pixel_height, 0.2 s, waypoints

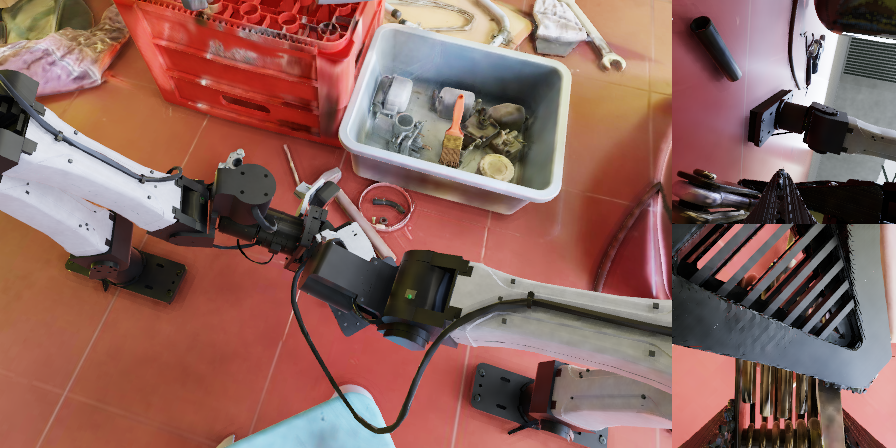R 30 619 173, -19 92 35, 87 -1 49, 40. L 29 597 215, 92 31 -23, 32 -95 2, 0. Camera 728, 1 91 41, 100 -1 0

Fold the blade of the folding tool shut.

R353288110501500500460 L348264109501498502500
